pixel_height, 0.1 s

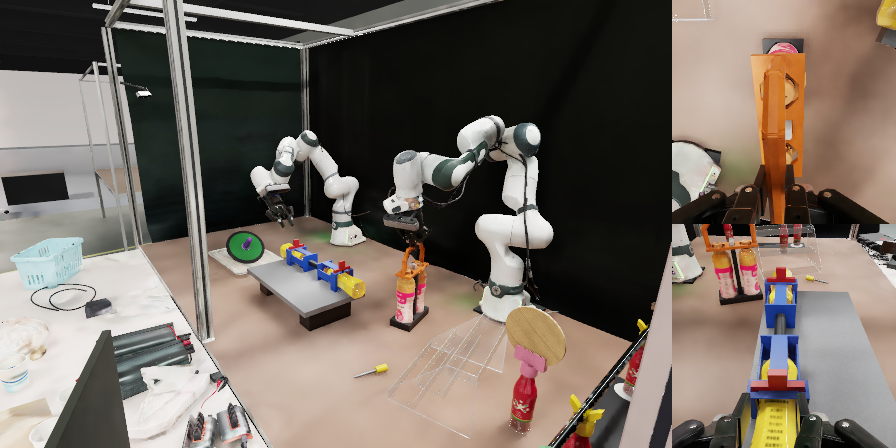R -224 484 1655, 49 61 -62, -79 0 -62, 41. L 282 457 1282, 18 94 27, -82 -1 58, 17. Camera 755, 0 28 96, 100 0 0

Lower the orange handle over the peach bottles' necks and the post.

R287224271500500500501 L413249287500501499484
